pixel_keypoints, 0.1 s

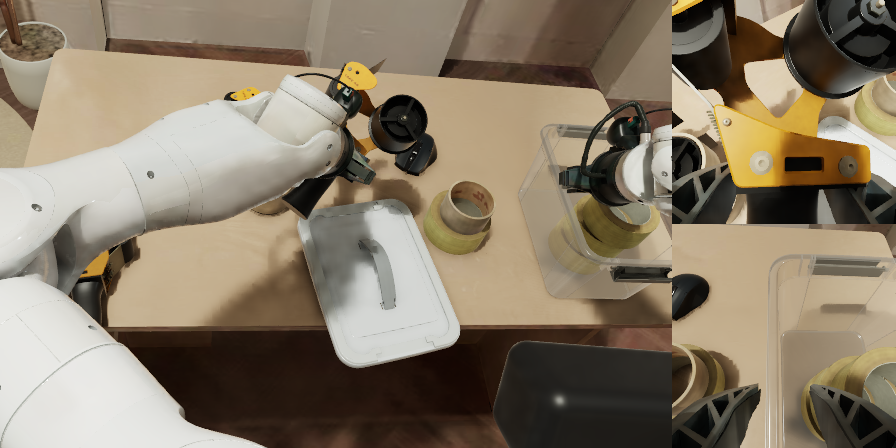R 381 -65 941, -10 0 99, 99 0 10, 41. L 0 -98 881, 19 0 98, 82 55 -16, 46. Camera 853, 17 -56 -81

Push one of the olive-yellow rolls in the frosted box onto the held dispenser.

R776434523718442520750442519 L482385500505406504494395496
